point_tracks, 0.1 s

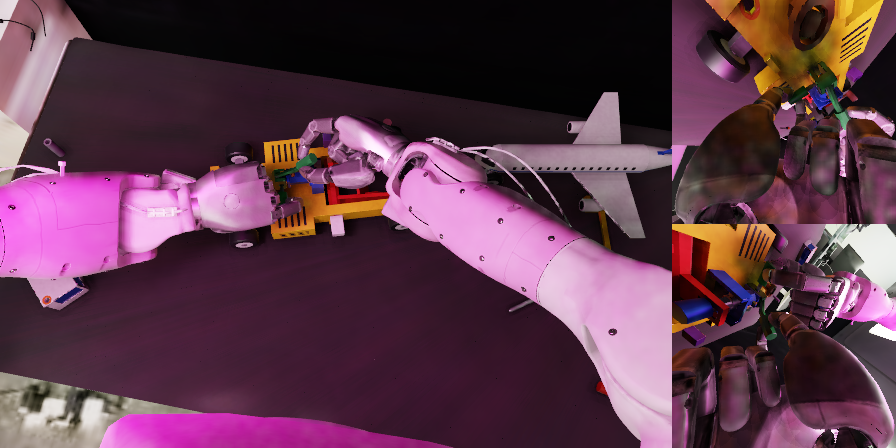R -49 -90 742, -81 27 52, 4 91 -41, 12, tips -43 -86 195, -42 -105 195, -26 -78 97, -6 -81 91, 13 -87 80. L -81 -28 777, 35 -11 93, 83 -42 -36, 12, tips -46 88 189, -47 108 190, -28 80 95, -8 83 91, 11 89 80. Camera 802, 0 -30 -95
0: (372.3, 133.1, 0.680)
1: (302.8, 153.5, 0.749)
2: (303.1, 172.5, 0.735)
3: (-0.043, -0.086, 0.195)
4: (-0.042, -0.105, 0.195)
5: (-0.026, -0.078, 0.097)
6: (-0.006, -0.081, 0.091)
7: (0.013, -0.087, 0.080)
10: (242.7, 213.3, 0.666)
11: (291.7, 201.4, 0.771)
12: (275.1, 210.5, 0.783)
13: (-0.046, 0.088, 0.189)
14: (-0.047, 0.108, 0.190)
15: (-0.028, 0.080, 0.095)
16: (-0.008, 0.083, 0.091)
17: (0.011, 0.089, 0.080)

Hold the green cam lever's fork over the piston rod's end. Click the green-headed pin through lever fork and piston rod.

0: (372.6, 133.0, 0.680)
1: (303.0, 156.9, 0.747)
2: (303.2, 168.7, 0.738)
3: (-0.044, -0.085, 0.196)
4: (-0.043, -0.106, 0.195)
10: (242.7, 211.2, 0.667)
11: (288.4, 201.3, 0.775)
12: (278.1, 207.0, 0.782)
14: (-0.047, 0.109, 0.191)
16: (-0.009, 0.083, 0.091)
